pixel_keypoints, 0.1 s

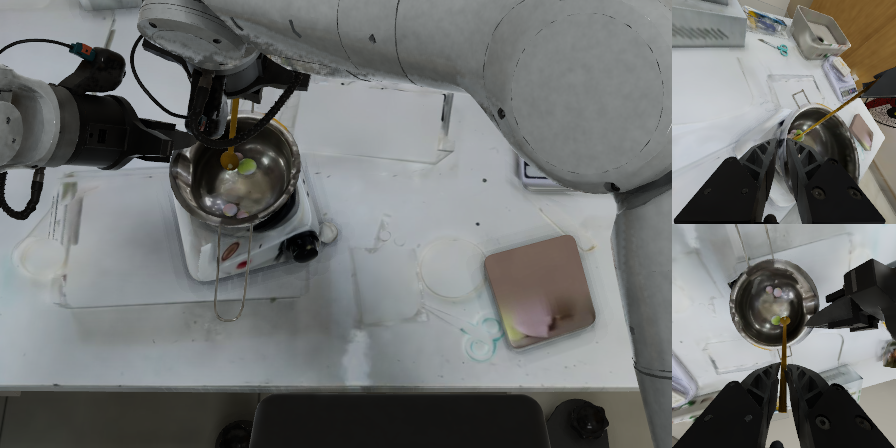R -97 -136 879, -3 16 99, -96 -26 1, 10. L -159 -87 949, 62 0 78, 76 24 -60, 9. Camera 943, -6 -41 -91

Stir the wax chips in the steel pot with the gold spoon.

R415219502432289502412281502 L258364500357381503346375497
